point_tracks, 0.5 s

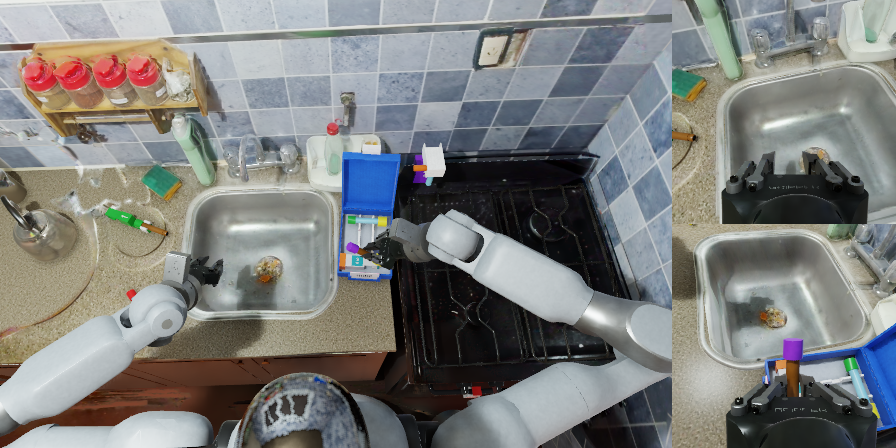R 68 71 1094, -53 14 84, 26 -91 32, 16. L -295 86 1081, 8 -25 97, 98 19 -3, 34. Camera 1143, -2 -43 -90
0: (394.9, 248.2, 0.993)
1: (362.1, 259.7, 1.088)
2: (365.5, 246.1, 1.099)
10: (195.3, 277.3, 0.965)
11: (225.1, 261.4, 1.080)
12: (203.6, 257.2, 1.081)

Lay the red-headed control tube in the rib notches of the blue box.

0: (388.0, 233.3, 1.005)
1: (363.8, 246.8, 1.110)
2: (365.3, 239.2, 1.116)
10: (176.2, 286.4, 0.965)
11: (203.0, 269.9, 1.084)
12: (180.6, 270.5, 1.082)
